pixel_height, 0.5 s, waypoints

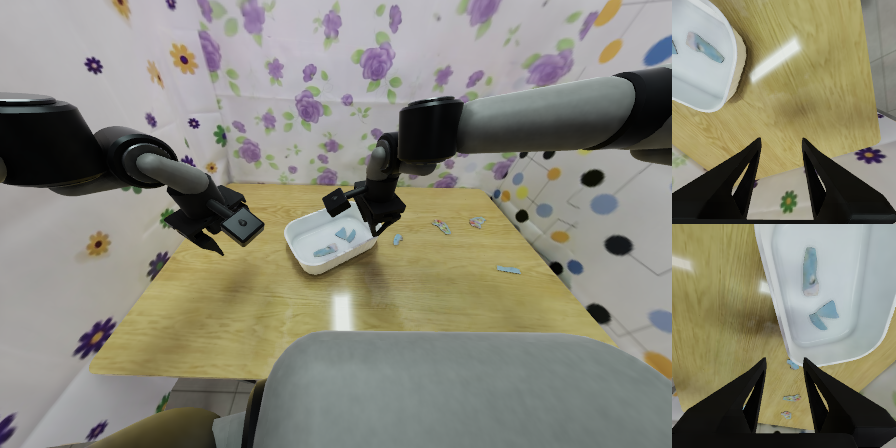R 85 310 301, 0 100 2, -31 -2 95, 45. L -204 287 233, 3 100 3, -51 4 -86, 50. Base. Camera 436, 1 71 70, 100 -1 0

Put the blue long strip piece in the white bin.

R448238107499526500501 L285242090510558490501 B500500499
